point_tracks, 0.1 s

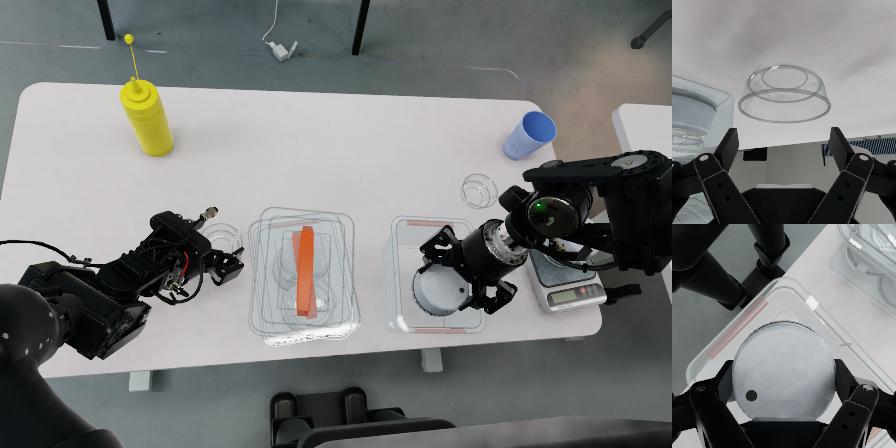R 175 105 732, -34 50 80, -71 -69 13, 83. L -209 24 815, 30 -26 92, -80 -60 9, 87. Camera 851, 17 -35 -92
0: (486.4, 255.6, 0.637)
1: (465.4, 310.0, 0.726)
2: (419.1, 266.0, 0.739)
10: (182.1, 258.6, 0.705)
11: (200.0, 219.5, 0.820)
12: (245.0, 254.4, 0.811)

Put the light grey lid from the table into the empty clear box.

0: (476.0, 261.5, 0.665)
1: (454.7, 311.1, 0.754)
2: (414.9, 273.2, 0.766)
10: (182.1, 258.6, 0.705)
11: (199.9, 219.4, 0.820)
12: (245.1, 254.5, 0.811)
